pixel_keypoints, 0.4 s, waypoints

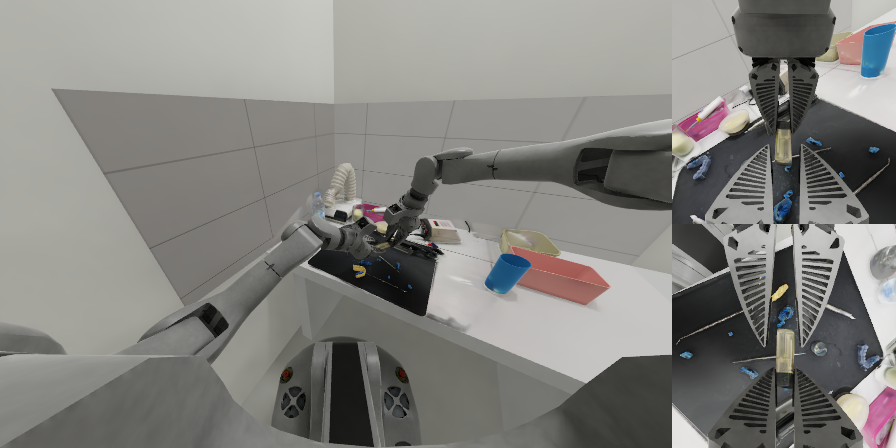R 219 76 780, -16 70 70, -44 -69 58, 23. L 166 90 754, 67 19 72, 44 68 -59, 40. Base. Camera 561, -1 -87 -50

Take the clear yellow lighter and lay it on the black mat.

R566497500556532504552524496 L526528505547541510540527500 B500500500
